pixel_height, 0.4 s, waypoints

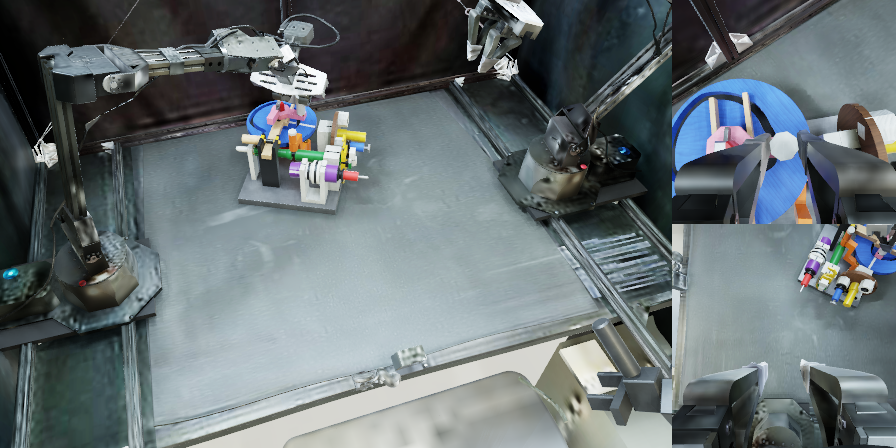R 237 511 831, -35 93 -11, -29 0 96, 28. L -79 704 989, 19 81 55, 95 -1 -32, 18. Camera 864, 0 74 67, 100 0 0

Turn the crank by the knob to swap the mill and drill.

R478060353500499500501 L298104159499500500482
